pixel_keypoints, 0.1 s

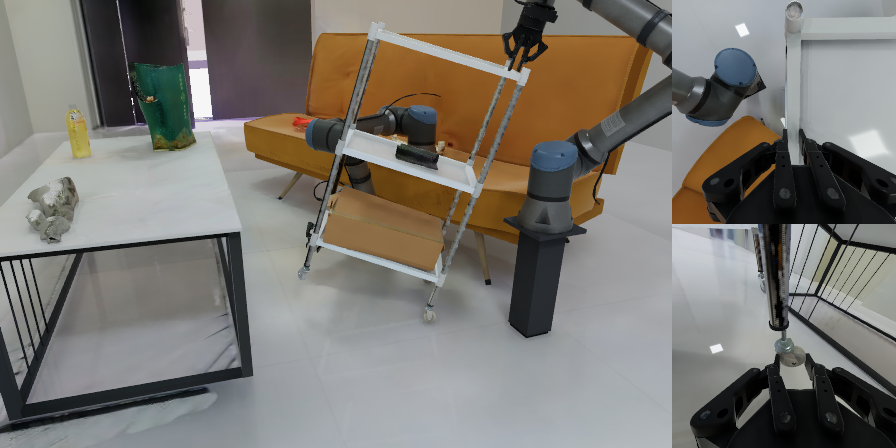R -86 86 1952, -46 69 -56, -89 -39 24, 40. L 520 -453 1506, -28 91 30, -95 -30 3, 18. Camera 910, -1 -93 -36

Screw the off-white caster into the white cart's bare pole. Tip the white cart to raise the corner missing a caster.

R494500499481533502477531498 L693206500674267500680271500
